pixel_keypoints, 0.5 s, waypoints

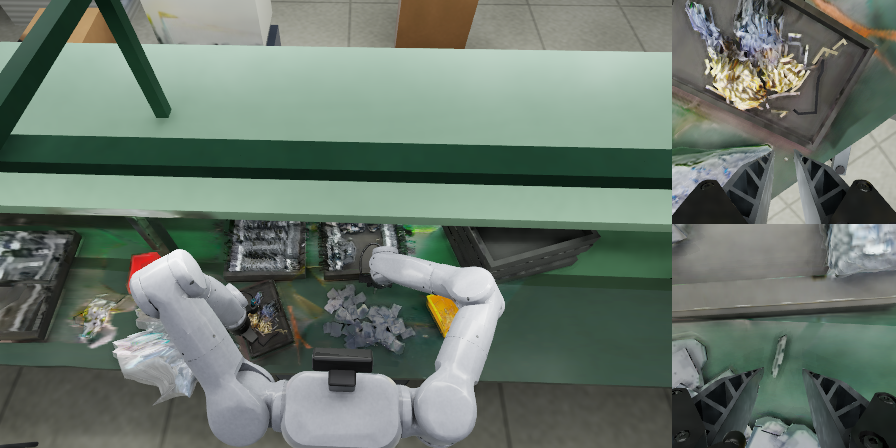R 148 218 1429, 2 39 92, 100 1 -2, 30. L -291 350 1284, 0 52 86, 75 56 -35, 15. Camera 1382, -1 -52 -86

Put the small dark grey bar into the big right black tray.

R542581523532595521548595521 L401647500414671499404657501
